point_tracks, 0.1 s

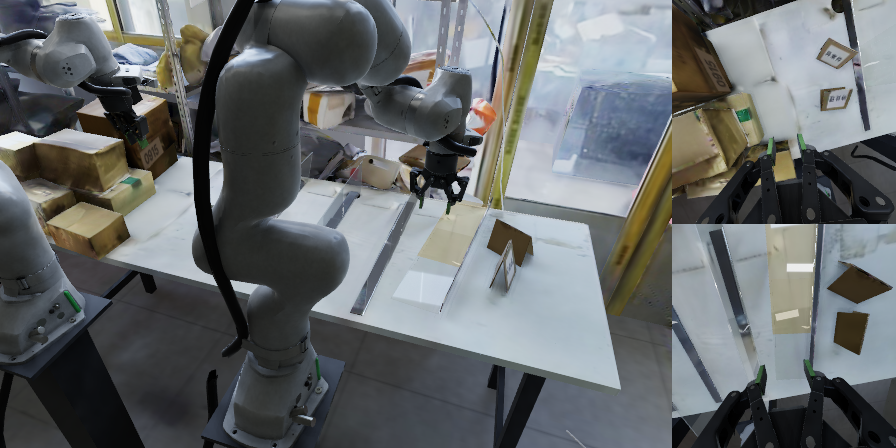R 250 -42 1107, 1 82 58, 92 22 -33, 64. L -559 -232 1231, 10 69 71, 88 27 -39, 40. Camera 775, 0 -82 -57
0: (440.6, 165.4, 1.038)
1: (418.4, 204.3, 1.121)
2: (451.1, 211.1, 1.094)
10: (118.5, 104.1, 1.145)
11: (145.5, 144.0, 1.219)
12: (130.4, 139.8, 1.242)

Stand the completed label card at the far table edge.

0: (469.3, 171.7, 1.019)
1: (444.3, 210.6, 1.102)
2: (477.8, 218.1, 1.074)
